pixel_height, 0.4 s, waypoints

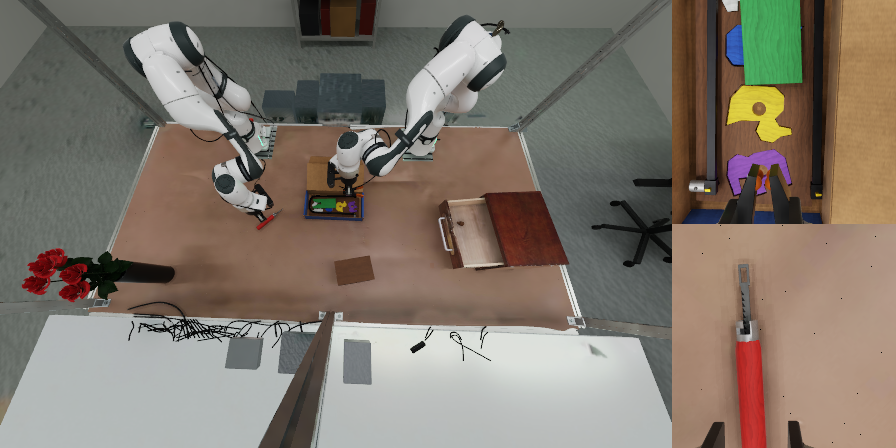R -397 951 353, 0 100 2, 64 2 -77, 39. L 49 893 468, 2 100 -1, 1 1 100, 29. Camera 1063, -1 95 31, 100 1 0

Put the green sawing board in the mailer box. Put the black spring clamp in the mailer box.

R258217113498496500499 L345192149501505502471
